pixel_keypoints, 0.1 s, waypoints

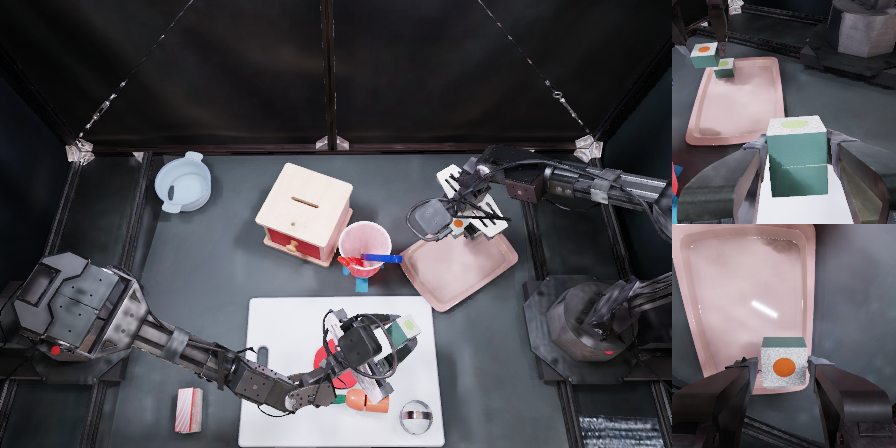R 242 -1 942, 1 44 90, -53 -76 38, 36. L 111 179 804, 84 -32 44, 50 78 -38, 37. Camera 937, -2 -45 -89

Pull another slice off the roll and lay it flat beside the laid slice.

R635469539625518541618506527 L506707500569667509562652491
